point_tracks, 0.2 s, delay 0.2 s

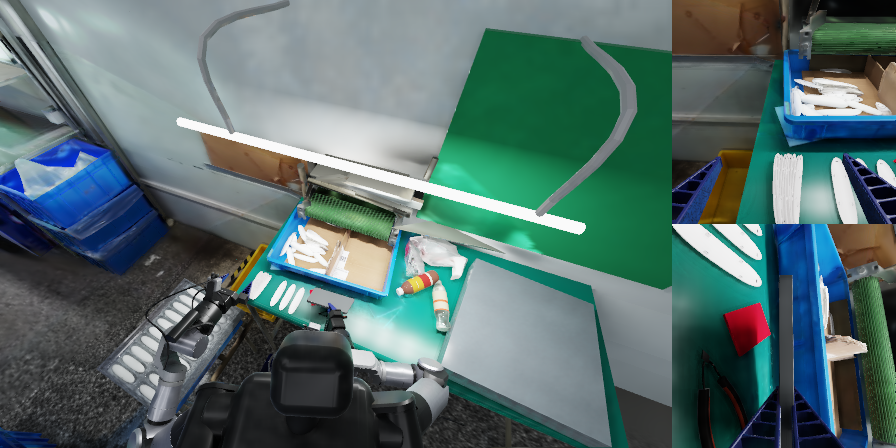R -29 330 1078, -30 -43 85, 22 -90 -37, 10. L -374 212 1029, 30 -53 79, 95 23 -20, 103. Camera 1120, 2 -64 -77
0: (337.9, 328.5, 0.976)
1: (328.1, 308.8, 1.084)
2: (329.7, 303.0, 1.073)
10: (218.7, 302.9, 0.934)
11: (253.1, 283.5, 1.016)
12: (224.9, 274.7, 1.041)

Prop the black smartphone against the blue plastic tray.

0: (335.9, 312.1, 0.974)
1: (326.5, 298.9, 1.087)
2: (327.8, 294.4, 1.084)
